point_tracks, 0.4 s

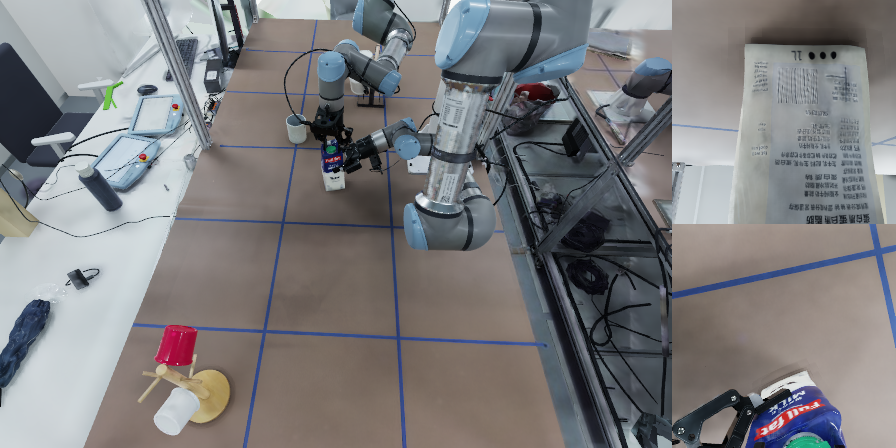R -12 -264 1203, 1 58 81, -96 -22 16, 48. L -18 -227 1284, -91 37 20, 21 81 -54, 82. Camera 1028, 0 -58 -81
0: (331.9, 119.7, 1.106)
1: (341.9, 150.0, 1.198)
2: (323.1, 146.4, 1.209)
10: (360.9, 149.9, 1.260)
11: (333.9, 173.1, 1.256)
12: (328.4, 153.4, 1.312)

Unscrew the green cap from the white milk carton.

0: (331.7, 118.7, 1.104)
1: (334.9, 147.8, 1.200)
2: (329.3, 146.9, 1.203)
10: (360.9, 150.0, 1.260)
11: (333.9, 173.2, 1.256)
12: (328.4, 153.5, 1.312)
